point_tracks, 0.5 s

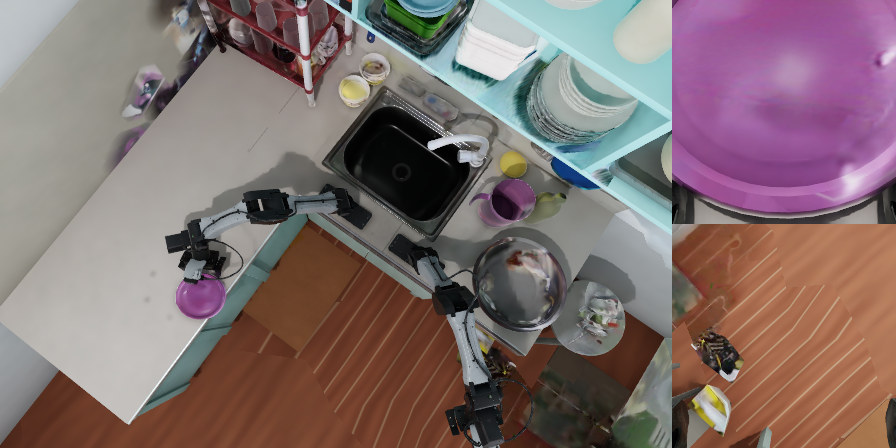R 393 580 1383, 11 62 78, -98 21 -3, 98. L -450 171 1631, -6 75 66, -99 -12 4, 98. Camera 1656, 0 -18 -98
0: (476.5, 411.0, 1.289)
1: (491.0, 419.2, 1.385)
2: (451.7, 428.4, 1.381)
10: (200.3, 249.0, 1.552)
11: (187.9, 271.9, 1.633)
12: (221.5, 276.1, 1.629)

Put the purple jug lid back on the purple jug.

0: (476.5, 411.0, 1.289)
1: (491.1, 419.1, 1.384)
2: (451.8, 428.4, 1.380)
10: (199.6, 260.7, 1.545)
11: (187.1, 281.8, 1.630)
12: (220.7, 287.3, 1.623)
